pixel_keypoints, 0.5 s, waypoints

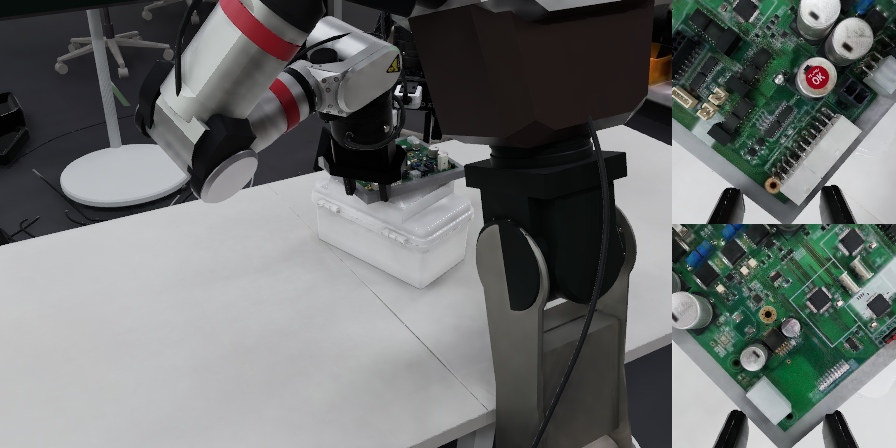R 134 -160 1277, -5 96 27, -97 -11 21, 46. L 48 -52 1093, 10 68 73, 94 18 -30, 44. Camera 691, 0 -86 -52

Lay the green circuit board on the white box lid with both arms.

R578279502588382501555377500 L528369511553460513517450511
